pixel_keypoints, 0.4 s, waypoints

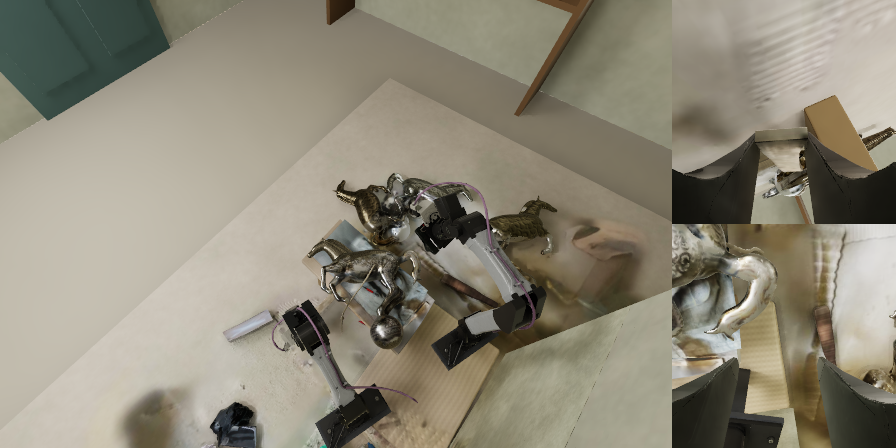R 325 60 1171, -25 13 96, 72 -63 28, 60. L -90 376 1442, -2 2 100, -64 -77 0, 33. Camera 1257, 0 -49 -87

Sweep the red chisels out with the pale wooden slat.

R616522500587539499604514501 L484632535481618531484624532
